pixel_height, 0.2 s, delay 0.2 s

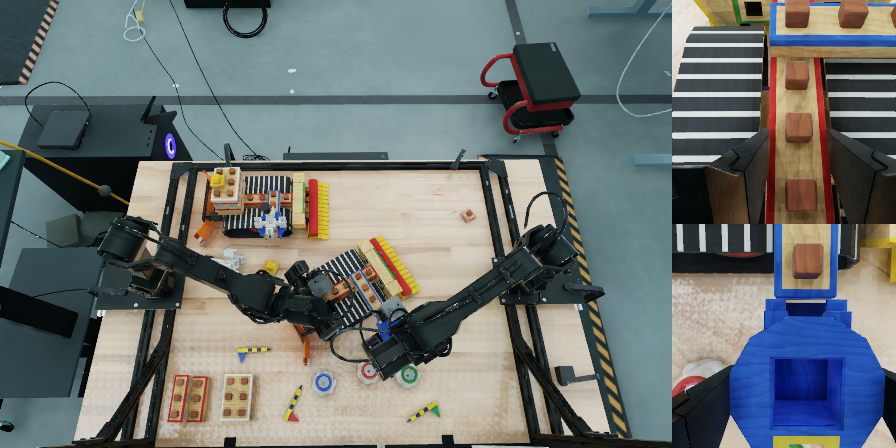R 138 915 167, -13 97 22, 86 0 51, 71. L -8 934 263, 60 71 36, 51 0 -86, 31. Camera 1016, 0 90 43, 100 0 0

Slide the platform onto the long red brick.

R393330101500500500459 L331294083500500500469
